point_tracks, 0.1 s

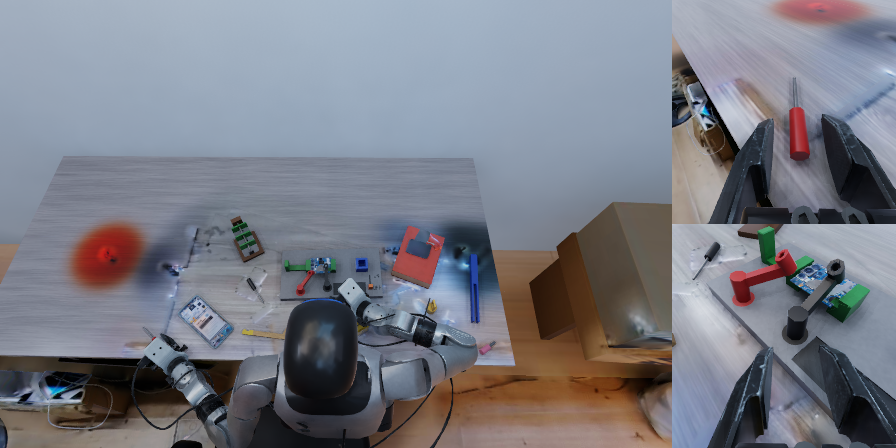R 2 192 1040, -64 -26 72, 67 -64 37, 32. L -488 325 1024, -73 -35 59, 63 -68 38, 33. Camera 1049, -2 -50 -87
0: (366.9, 311.5, 0.953)
1: (330.4, 299.8, 1.031)
2: (342.9, 286.6, 1.050)
10: (178.7, 368.0, 0.954)
11: (165.3, 334.9, 1.034)
12: (149.6, 350.4, 1.014)

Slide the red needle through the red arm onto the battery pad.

0: (366.8, 311.5, 0.953)
1: (330.3, 300.0, 1.030)
2: (342.8, 286.6, 1.050)
10: (178.9, 367.9, 0.955)
11: (161.0, 339.8, 1.030)
12: (155.1, 345.6, 1.023)
